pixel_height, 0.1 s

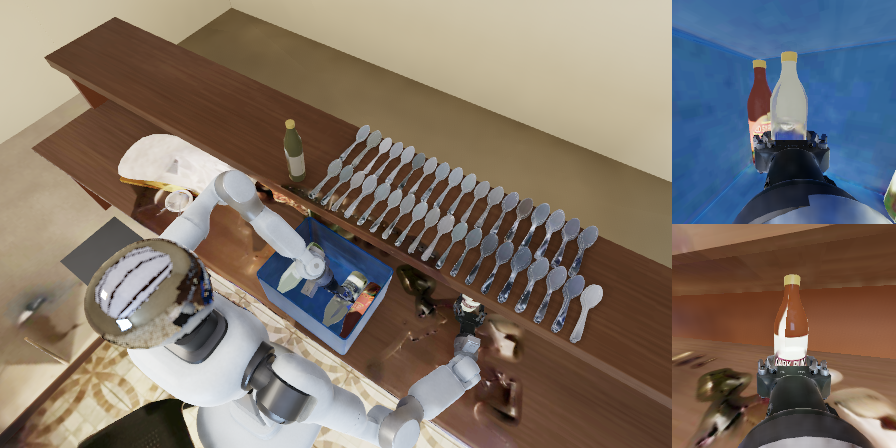R 514 1267 440, 34 17 92, 94 0 -35, 69. L 43 1332 451, 43 89 -11, -74 42 52, 77. Camera 1373, 0 86 51, 100 0 0

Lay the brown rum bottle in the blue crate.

R472296106500500500459 L346300034500501500459
